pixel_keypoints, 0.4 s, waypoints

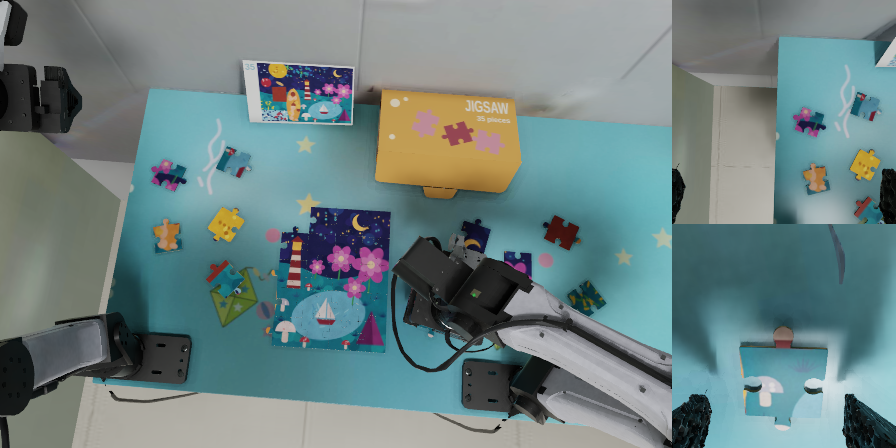R 155 139 818, -4 24 97, 95 30 -4, 66. L -347 -143 616, 6 -19 98, 100 5 -5, 94. Camera 854, 0 -27 -96

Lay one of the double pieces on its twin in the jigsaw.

R616617506569614503618638507 L132309500
